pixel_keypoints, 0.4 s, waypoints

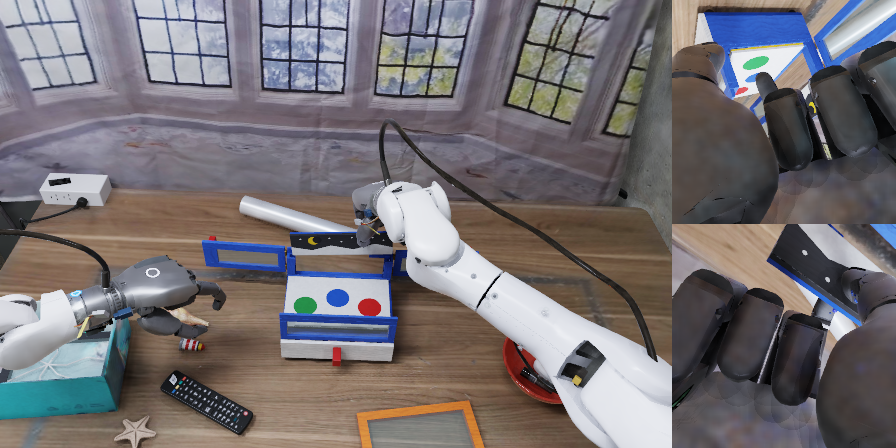R 51 26 1054, 1 68 73, -12 73 -67, 6, tips -41 -153 231, -40 -167 230, -17 -140 136, 2 -141 135, 18 -144 125. L -212 154 943, 31 50 81, 46 -82 34, 31, tips -61 144 228, -59 184 227, -28 144 137, -6 148 132, 11 151 128. Camera 918, 3 -72 -69

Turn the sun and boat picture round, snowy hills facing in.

R525458507524520505524532509t500500500i500500500 L334594500382616501364660499i500500500m500500500l500500500
